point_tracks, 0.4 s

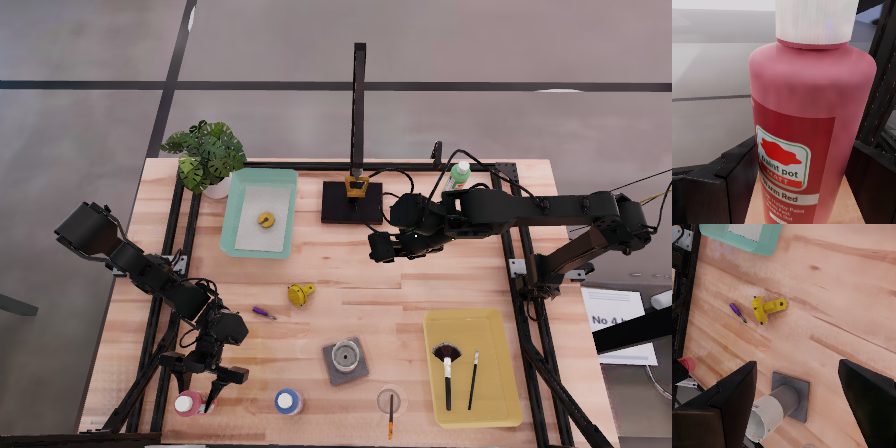R 98 63 845, -57 34 75, 78 -6 62, 49. L -290 370 840, -21 96 -16, -98 -20 8, 48. Camera 1025, -1 -43 -90
0: (425.7, 236.1, 0.756)
1: (371.2, 256.4, 0.824)
2: (394.9, 252.8, 0.867)
10: (210.5, 344.6, 0.859)
11: (180.0, 399.7, 0.843)
12: (211.1, 407.3, 0.838)

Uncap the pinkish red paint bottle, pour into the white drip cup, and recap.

0: (425.8, 236.0, 0.755)
1: (371.1, 256.3, 0.824)
2: (395.2, 252.7, 0.867)
10: (213.1, 346.2, 0.876)
11: (185.8, 400.7, 0.859)
12: (210.8, 407.0, 0.855)
